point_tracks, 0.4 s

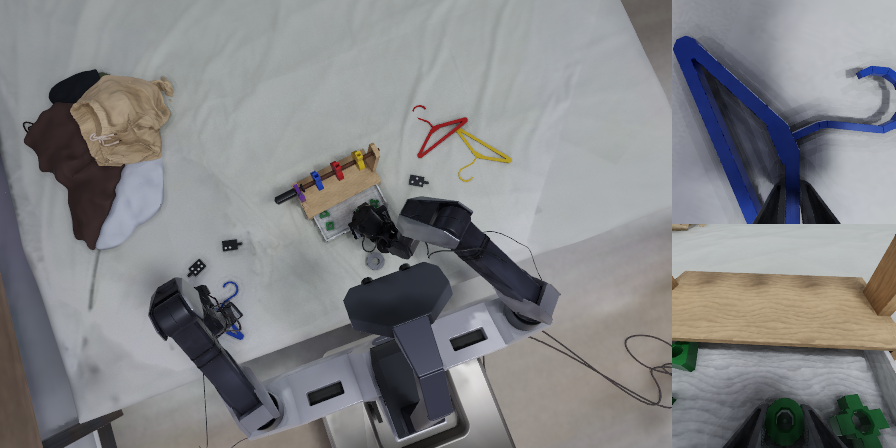R 70 -34 1299, -31 -42 85, 87 -48 7, 23. L -301 269 1264, 0 14 99, 74 -67 9, 9. Camera 1302, 0 -15 -99
0: (376.3, 230.3, 1.196)
1: (353.7, 215.8, 1.297)
2: (366.9, 208.5, 1.300)
10: (216.8, 323.9, 1.145)
11: (231.9, 316.9, 1.265)
12: (224.0, 323.9, 1.262)

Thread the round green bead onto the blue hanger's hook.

0: (378.5, 229.1, 1.163)
1: (358.5, 213.4, 1.266)
2: (364.6, 209.8, 1.268)
10: (215.1, 323.8, 1.133)
11: (230.0, 317.7, 1.252)
12: (224.4, 322.4, 1.251)
